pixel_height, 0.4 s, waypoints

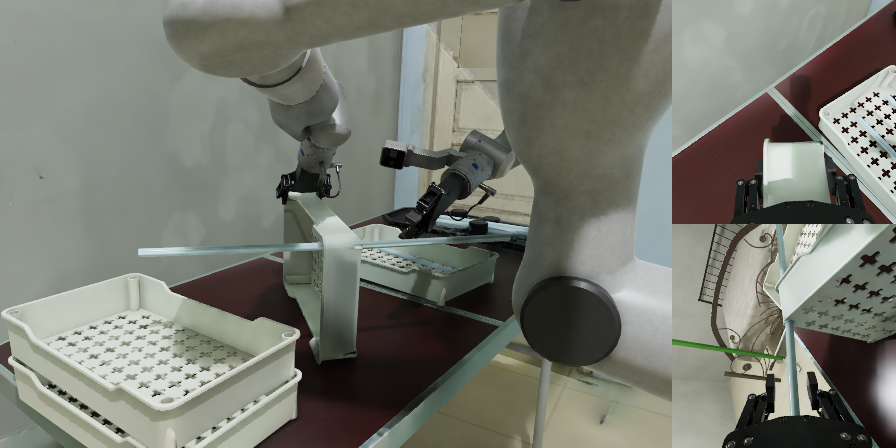R 114 217 784, -61 30 -73, -16 86 49, 31. L -64 221 1001, -21 64 74, 97 4 24, 57. Camera 411, 0 26 96, 100 0 0

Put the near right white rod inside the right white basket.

R418244174498501500501 L302196190500500500459
